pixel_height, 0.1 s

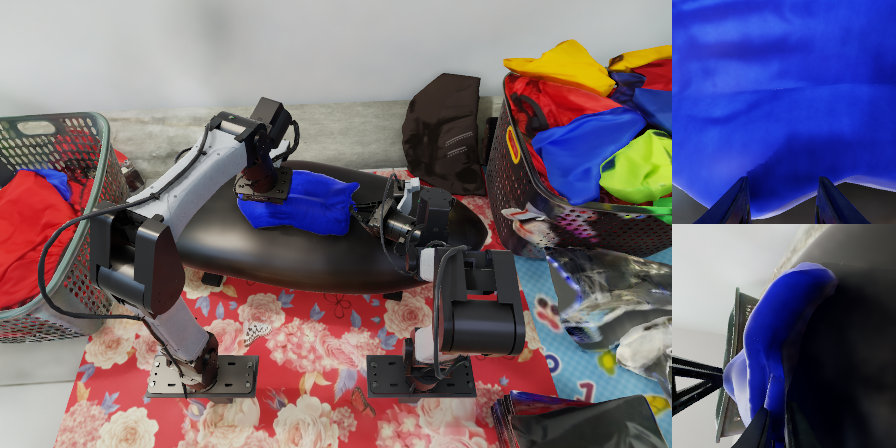R 43 723 500, -80 22 56, 33 94 11, 9. L -133 693 510, 4 97 23, 99 0 -16, 34. Camera 1046, 0 84 54, 100 0 0

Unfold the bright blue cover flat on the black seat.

R356210323500500500491 L276196370506496499501
